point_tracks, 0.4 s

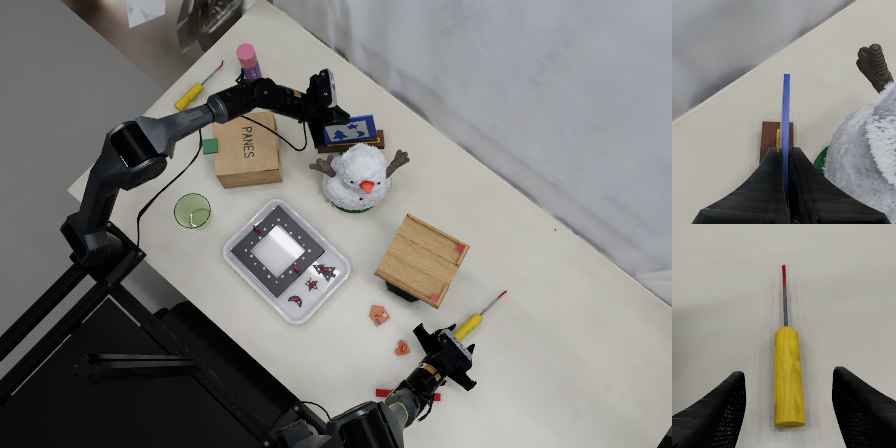R 269 249 1185, 61 -38 69, 66 73 -18, 50. L 17 -233 1207, 76 10 64, 8 97 -24, 4. Camera 1273, 0 -24 -97
0: (432.9, 370.5, 1.102)
1: (448.7, 326.7, 1.191)
2: (471.4, 351.5, 1.179)
10: (299.7, 105.7, 1.131)
11: (344.0, 123.5, 1.204)
12: (343.1, 113.5, 1.210)

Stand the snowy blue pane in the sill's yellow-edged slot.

10: (305.6, 105.8, 1.131)
11: (347.4, 123.9, 1.210)
12: (346.7, 115.6, 1.214)
